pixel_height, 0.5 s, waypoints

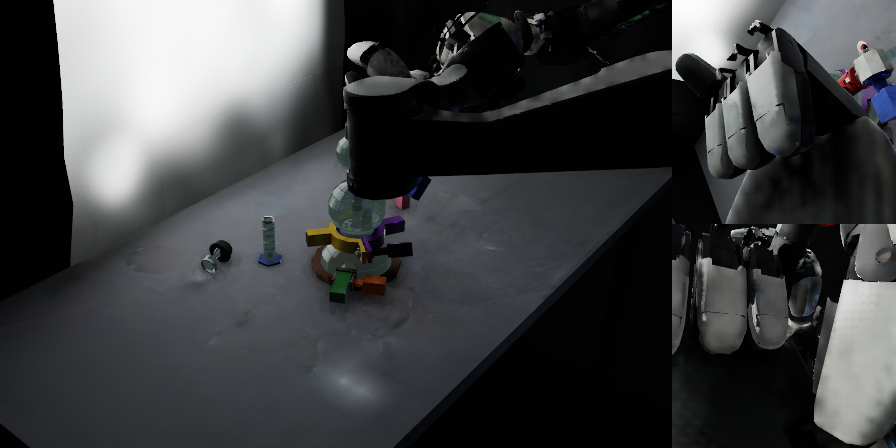R 169 518 1233, -35 77 -54, 73 58 36, 16, tips 44 94 67, 45 52 72, 27 74 5, 40 74 -9, 51 73 -27. L 25 412 1108, -96 -18 20, -8 91 41, 29, tips 36 -100 69, 35 -45 71, 12 -75 5, 24 -76 -10, 38 -77 -26. Camera 737, 0 51 86, 100 0 0

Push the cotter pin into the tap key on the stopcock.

R419122201508495502484t500500500i500500500r500500500 L354066325500500500506t500501500i500499500l500500500
